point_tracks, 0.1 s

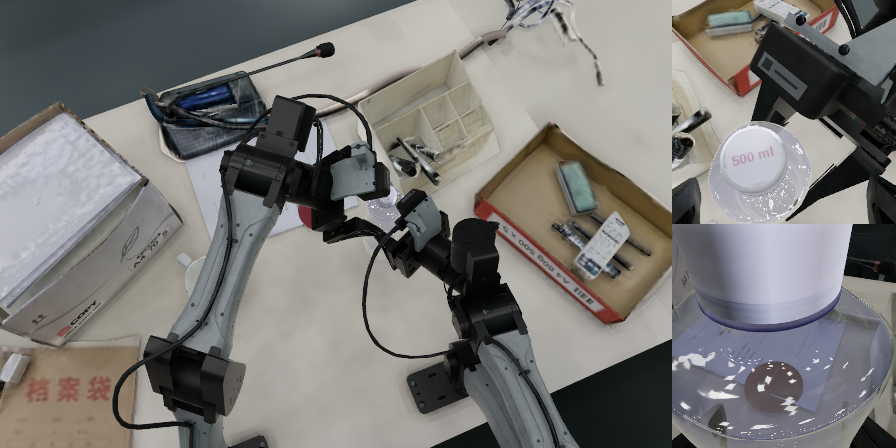R 81 -10 947, -67 -52 54, 71 -67 24, 58. L 54 -30 868, 79 19 58, 3 94 -35, 81. Camera 1082, 0 -32 -95
0: (443.5, 258.7, 0.882)
1: (369.5, 234.1, 0.937)
2: (402.9, 201.8, 0.956)
10: (305.4, 184.9, 0.798)
11: (374.1, 236.2, 0.850)
12: (370.8, 172.7, 0.885)

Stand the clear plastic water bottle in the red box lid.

0: (443.9, 258.0, 0.882)
1: (372.1, 231.6, 0.939)
2: (401.1, 203.4, 0.955)
10: (282.8, 177.1, 0.786)
11: (354.1, 229.2, 0.838)
12: (351.5, 163.8, 0.872)
